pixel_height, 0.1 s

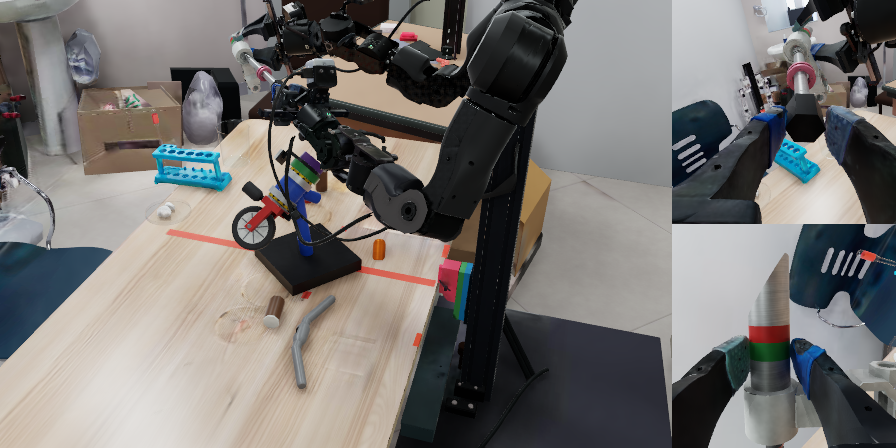R -183 447 1303, -96 16 21, 21 95 22, 24. L -89 468 1131, -49 -15 86, 83 23 52, 24. Camera 776, 0 55 84, 100 0 0

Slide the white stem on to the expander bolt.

R241042332500501501476 L283090308500500500476
